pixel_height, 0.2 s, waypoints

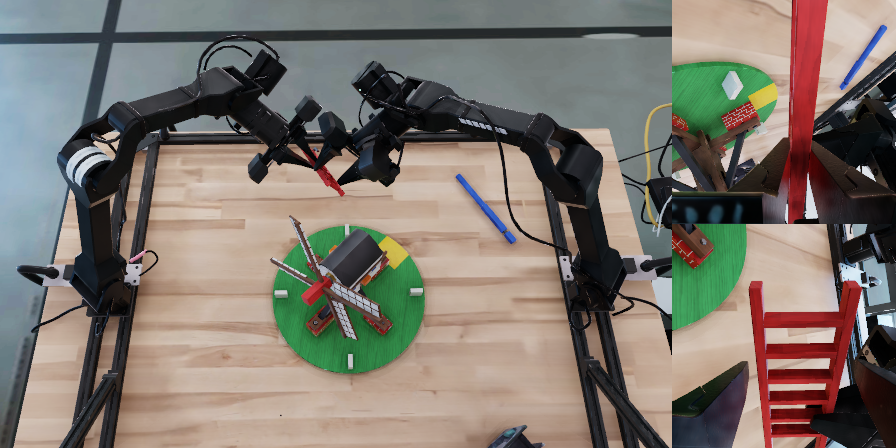R -17 864 499, -73 58 -34, -65 -74 13, 57. L -49 873 527, 73 59 -33, 66 -49 57, 9. Camera 1022, 0 91 41, 100 1 0

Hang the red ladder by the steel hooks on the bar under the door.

R331173159500500500501 L313163150500500500491
